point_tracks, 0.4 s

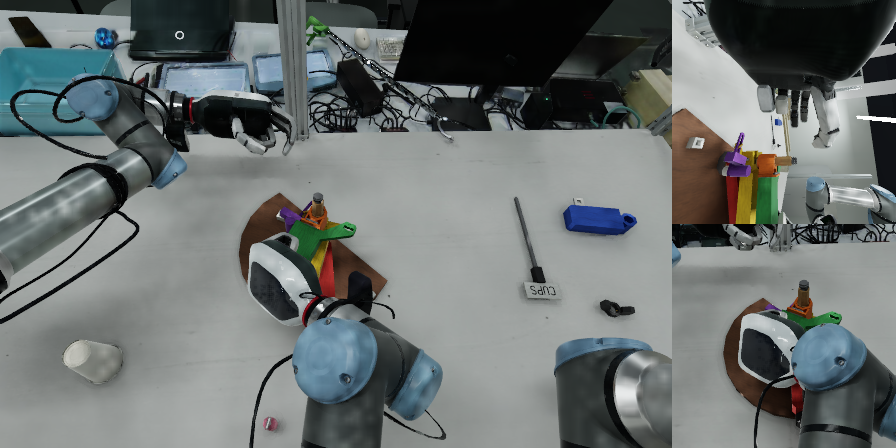R -88 74 720, 13 6 99, -91 -39 14, 63, tips -29 99 197, -28 176 197, -52 159 185, -19 106 114, -62 116 85. L -126 -164 754, 63 34 -70, -78 30 -55, 55, tips -66 -95 181, -64 -169 184, -84 -159 173, -37 -102 119, -79 -117 77. Camera 844, 5 -50 -86
0: (272.3, 265.0, 0.601)
1: (310.0, 270.8, 0.714)
2: (271.6, 253.3, 0.726)
3: (-0.029, 0.099, 0.197)
4: (-0.028, 0.176, 0.197)
5: (-0.052, 0.159, 0.185)
6: (-0.019, 0.106, 0.114)
7: (-0.062, 0.116, 0.085)
10: (246.9, 132.9, 0.838)
11: (257.5, 146.7, 0.733)
12: (289.8, 139.8, 0.775)
13: (-0.066, -0.095, 0.181)
14: (-0.064, -0.169, 0.184)
15: (-0.084, -0.159, 0.173)
16: (-0.037, -0.102, 0.119)
17: (-0.079, -0.117, 0.077)

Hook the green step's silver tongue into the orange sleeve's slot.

0: (272.5, 264.5, 0.602)
1: (309.5, 270.0, 0.715)
2: (272.4, 253.2, 0.726)
3: (-0.029, 0.098, 0.197)
4: (-0.029, 0.175, 0.197)
6: (-0.018, 0.106, 0.114)
10: (246.9, 132.9, 0.838)
11: (256.2, 147.0, 0.732)
12: (290.8, 139.6, 0.776)
